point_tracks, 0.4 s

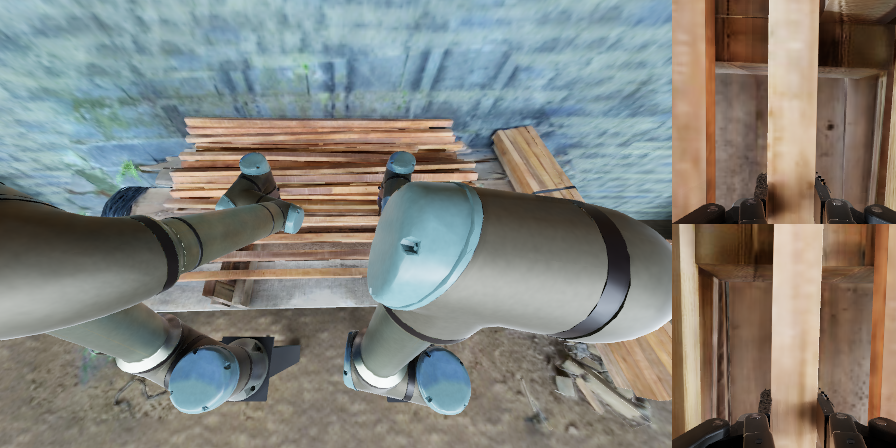R 183 -18 851, 0 49 87, 2 87 -49, 31. L -228 -11 848, 0 49 87, -2 -87 49, 32. Camera 826, 0 -49 -87
0: (387.2, 202.3, 0.747)
1: (380.3, 214.2, 0.864)
2: (381.9, 225.1, 0.839)
10: (271.7, 204.2, 0.744)
11: (280.2, 215.8, 0.861)
12: (278.7, 226.9, 0.835)

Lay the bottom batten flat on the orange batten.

0: (388.2, 200.0, 0.732)
1: (381.5, 215.6, 0.841)
2: (382.2, 220.0, 0.831)
10: (270.6, 201.8, 0.729)
11: (279.0, 217.3, 0.838)
12: (278.4, 221.7, 0.828)
